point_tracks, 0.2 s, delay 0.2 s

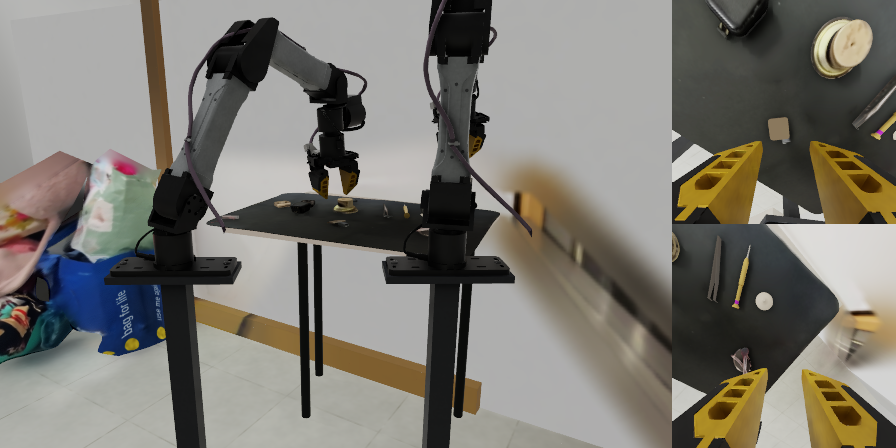R 277 -156 1128, 7 88 48, 96 -18 19, 34. L -2 -76 1167, 6 94 34, 90 -20 39, 47. Camera 312, 0 -96 -27
0: (462.1, 101.4, 1.071)
1: (448.4, 156.3, 1.123)
2: (470.3, 152.6, 1.133)
10: (331.7, 140.1, 1.125)
11: (347.9, 189.0, 1.180)
12: (322.0, 194.1, 1.154)

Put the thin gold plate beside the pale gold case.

0: (462.1, 101.4, 1.071)
1: (448.3, 156.3, 1.123)
2: (470.4, 152.6, 1.133)
10: (333.1, 145.6, 1.119)
11: (348.0, 195.2, 1.172)
12: (322.3, 200.1, 1.141)
